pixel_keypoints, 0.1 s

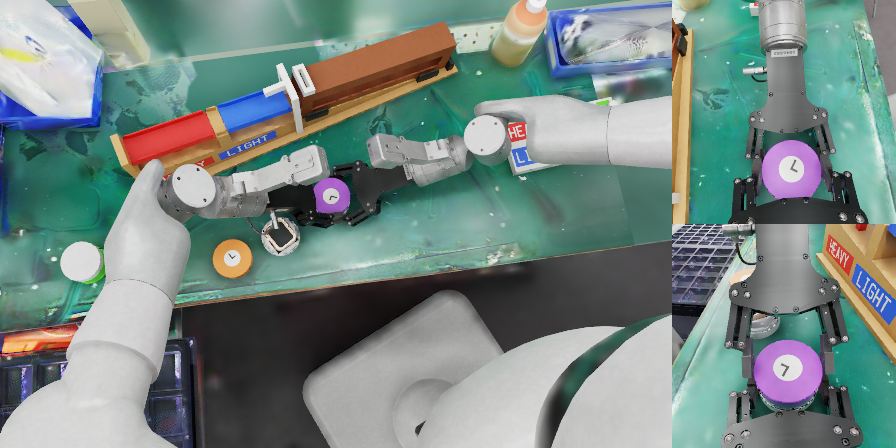R 1 -41 968, -88 32 34, -25 -94 22, 61. L -13 -45 937, 74 -5 67, 25 94 -22, 61. Camera 948, 0 -22 -97

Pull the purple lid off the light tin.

R568425500506492501496433499 L430459496497487497487426495
